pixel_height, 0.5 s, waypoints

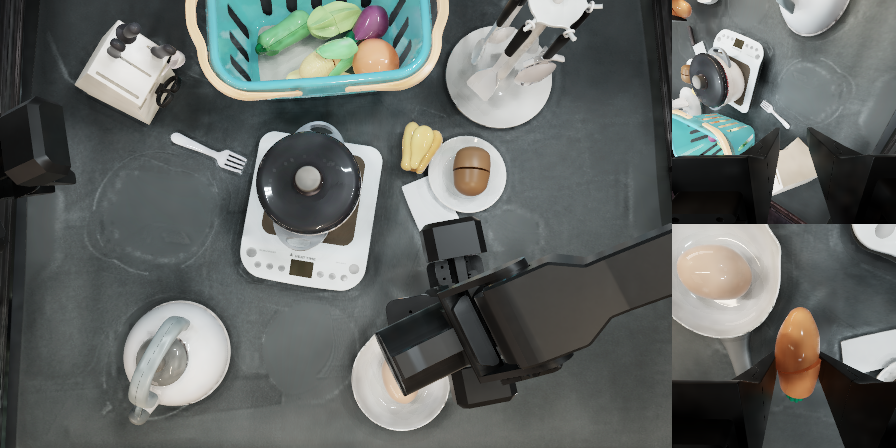R 134 652 -18, -2 100 -1, -18 1 98, 31. L -268 522 106, 42 91 5, -88 42 -22, 25. Camera 706, 0 99 12, 100 0 0

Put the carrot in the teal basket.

R350226144474579531495 L055181183500500500501
